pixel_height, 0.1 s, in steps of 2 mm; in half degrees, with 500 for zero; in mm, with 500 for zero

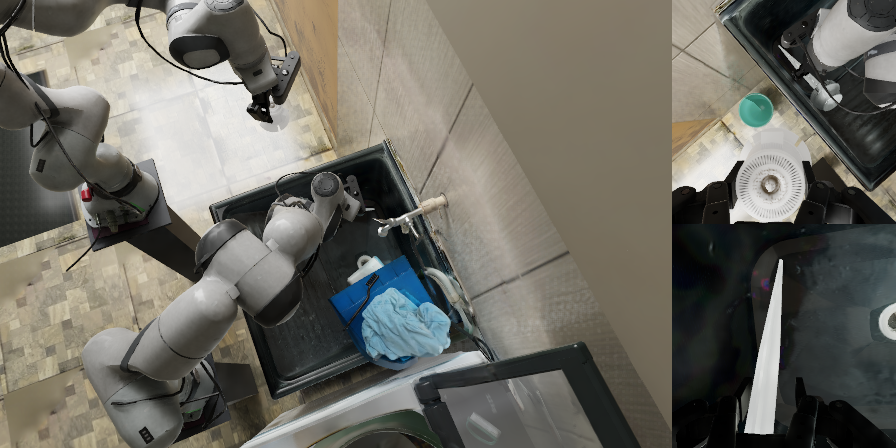R -5 1393 486, 6 99 12, 28 10 -96, 45. L -158 994 623, 13 99 -5, -34 0 -94, 56. Camera 2134, 0 95 31, 100 0 0

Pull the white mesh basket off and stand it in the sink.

R333213373500500500499 L274110570500500500460
